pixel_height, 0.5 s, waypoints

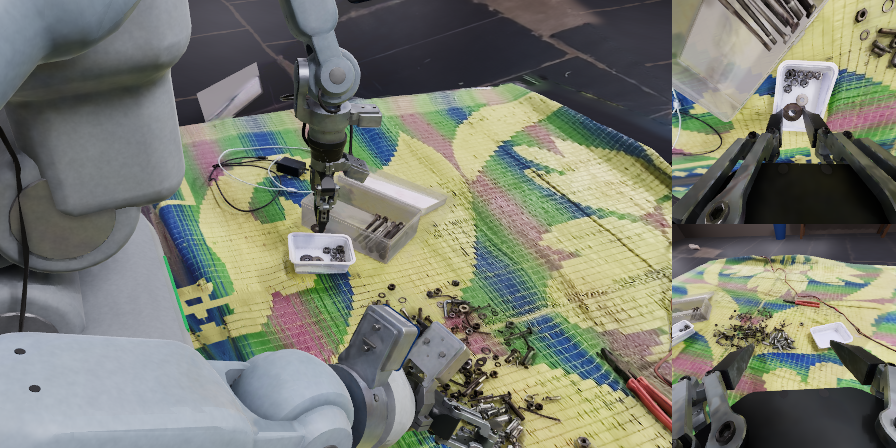R 142 575 470, 61 59 53, 65 2 -76, 101. L -33 716 989, -8 100 -2, 19 0 -98, 26. Camera 809, 0 59 81, 100 0 0

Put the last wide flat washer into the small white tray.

L319229089500499500493
